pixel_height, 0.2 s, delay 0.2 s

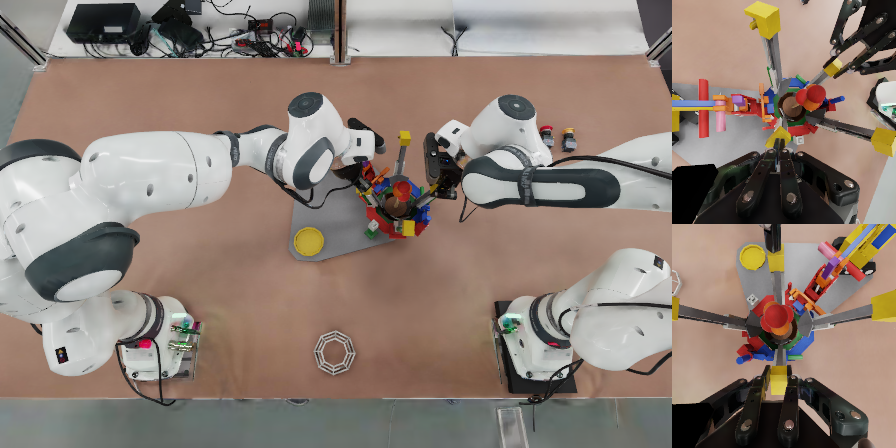R 271 873 423, -18 98 -1, 1 1 100, 26. L 65 857 418, 37 93 -2, 61 -25 -75, 0. Camera 1058, 0 94 34, 100 0 0

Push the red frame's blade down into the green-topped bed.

R433192171499499498474 L364191178501500501499
